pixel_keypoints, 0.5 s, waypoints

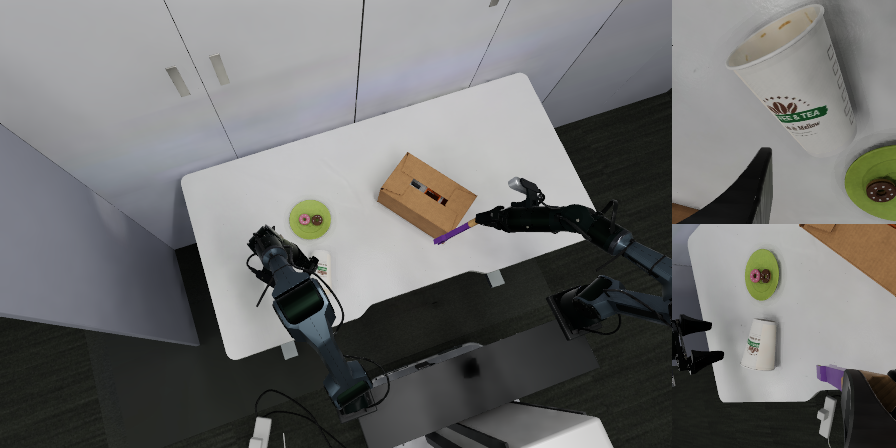R 352 -12 1180, -68 0 73, 72 14 68, 16. L -100 97 1339, 29 25 92, -83 -42 38, 99. Camera 1455, 0 -28 -96

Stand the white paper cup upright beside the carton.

R694492500644492505648493496 L453583529453586526494586525
